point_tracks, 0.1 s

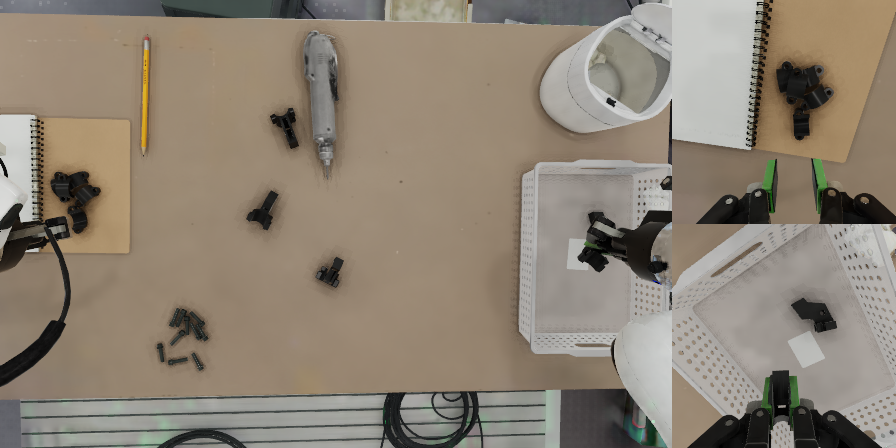R 382 28 723, -6 -5 100, 86 51 7, 15. L -401 14 693, -5 -5 100, 98 -20 4, 31. Camera 803, 6 5 -100
0: (657.4, 252.0, 0.604)
1: (589.7, 237.6, 0.722)
2: (609.4, 249.6, 0.725)
10: (-7.6, 241.5, 0.574)
11: (65.7, 230.7, 0.694)
12: (29.0, 238.0, 0.692)

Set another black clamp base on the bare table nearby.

0: (640.7, 248.2, 0.601)
1: (579.7, 237.0, 0.720)
2: (591.1, 243.9, 0.722)
10: (-7.5, 241.6, 0.574)
11: (65.8, 230.6, 0.695)
12: (28.7, 238.0, 0.692)
